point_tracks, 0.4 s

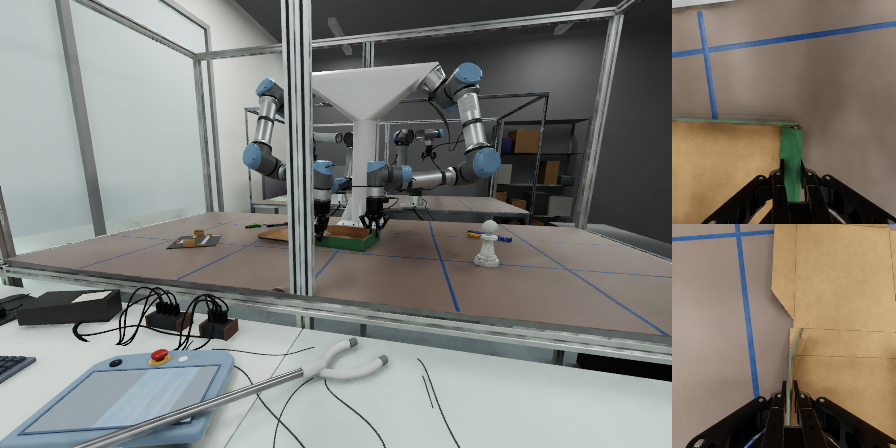R -70 61 1231, -7 95 30, 38 -25 89, 12. L 171 49 1295, 0 98 20, 92 7 -38, 24. Camera 341, 0 -98 -20
0: (321.2, 211.2, 1.195)
1: (318.1, 239.3, 1.216)
2: (321.4, 237.1, 1.245)
10: (374.4, 208.5, 1.271)
11: (378.6, 235.3, 1.286)
12: (369.0, 234.4, 1.303)

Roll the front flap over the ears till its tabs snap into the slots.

0: (320.6, 207.1, 1.191)
1: (316.3, 236.1, 1.203)
2: (321.9, 232.5, 1.251)
10: (373.9, 209.3, 1.272)
11: (377.9, 236.1, 1.287)
12: (368.6, 235.2, 1.304)
